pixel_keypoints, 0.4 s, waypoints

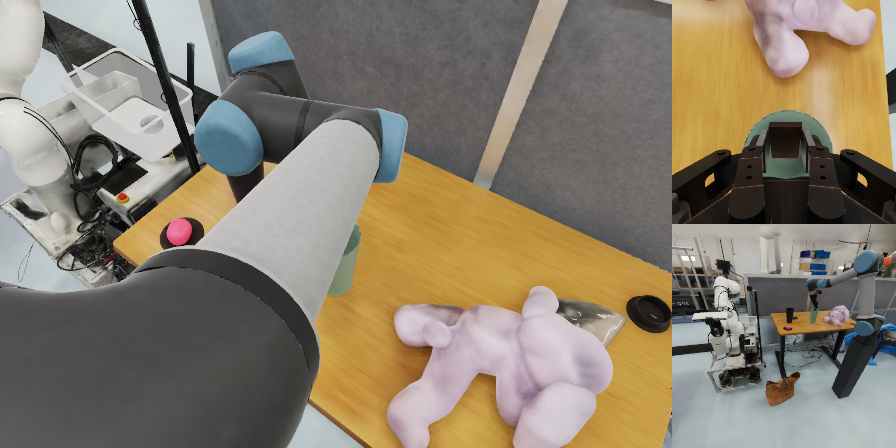R 3 -1 703, 34 73 59, -56 66 -49, 27. Camera 760, -1 -60 -80

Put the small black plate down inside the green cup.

R475420519505501507499512526
